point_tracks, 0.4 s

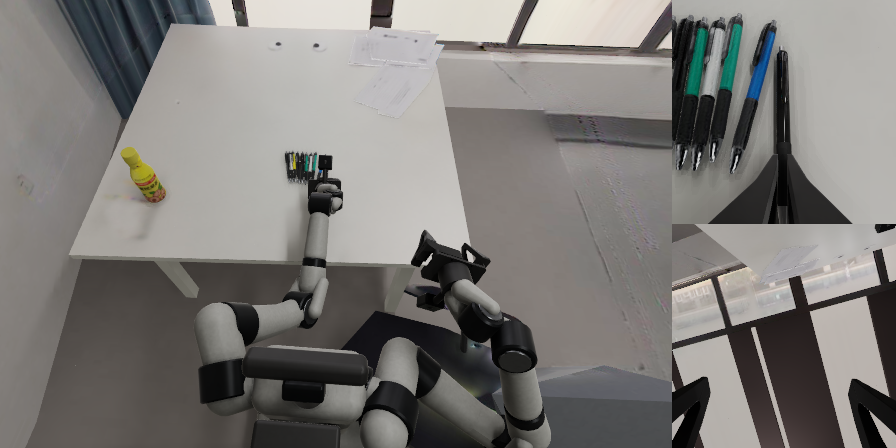R 222 37 764, 5 -61 79, -94 -30 -17, 89. L -34 -134 1249, 2 -34 94, 100 5 -1, 6. Camera 1015, 2 -53 -85
0: (456.8, 285.5, 0.669)
1: (468.4, 249.8, 0.773)
2: (420.6, 234.2, 0.755)
10: (323.9, 193.1, 1.136)
11: (329.7, 183.9, 1.248)
12: (322.0, 183.6, 1.249)

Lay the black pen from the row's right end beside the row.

10: (323.4, 194.0, 1.138)
11: (333.2, 185.0, 1.251)
12: (317.9, 184.4, 1.251)
